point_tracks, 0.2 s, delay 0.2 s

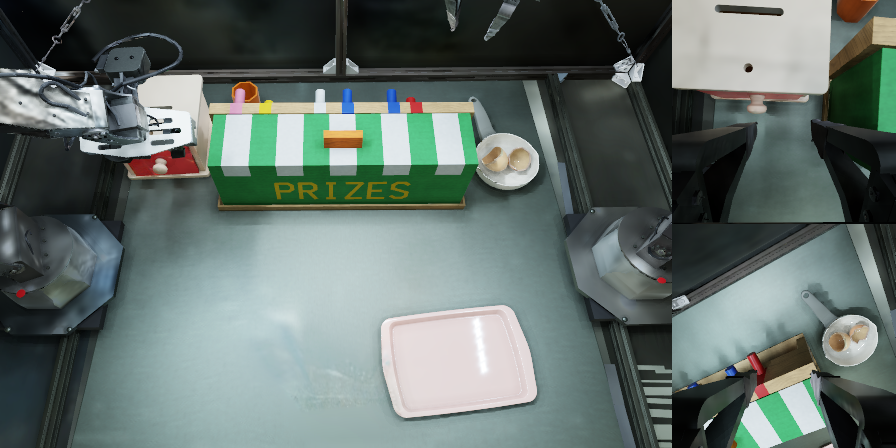R 205 -295 737, -2 44 90, 90 40 -18, 45. L -272 -114 762, 0 2 100, 100 -9 1, 42. Camera 770, 1 -44 -90
0: (496.4, -45.5, 0.629)
1: (451.4, 21.8, 0.742)
2: (492.2, 35.8, 0.731)
10: (130.1, 135.3, 0.642)
11: (182.1, 149.0, 0.762)
12: (142.3, 152.5, 0.762)

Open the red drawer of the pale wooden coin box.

0: (496.3, -45.4, 0.629)
1: (451.5, 22.0, 0.742)
2: (492.2, 35.8, 0.731)
10: (120.9, 163.3, 0.679)
11: (170.1, 167.8, 0.800)
12: (131.9, 169.3, 0.798)
